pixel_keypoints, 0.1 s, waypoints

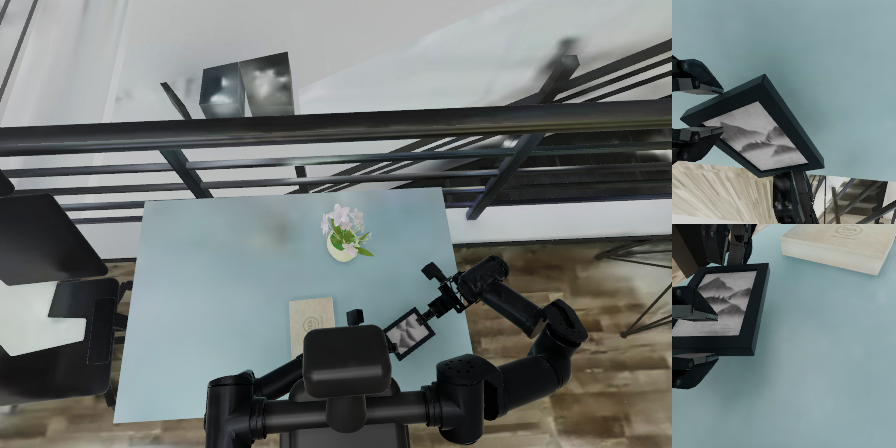R 294 318 1301, -47 62 63, 68 -20 70, 32. L 179 410 1271, 70 16 70, 70 -37 -61, 32. Camera 1416, -1 -38 -93

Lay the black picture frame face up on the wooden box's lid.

R604618497578649496584642492 L529685497557680499547683494
